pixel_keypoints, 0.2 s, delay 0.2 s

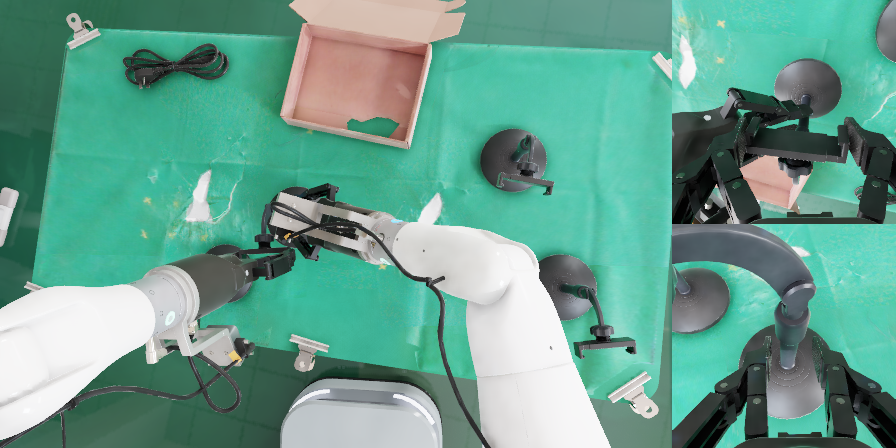R -81 -19 876, -57 -15 80, 28 -96 1, 34. L -102 48 770, 31 -13 94, -95 6 32, 75. Camera 969, -18 -7 -98

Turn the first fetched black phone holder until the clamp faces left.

R486500504444496503449472503 L391574500410550496455546504
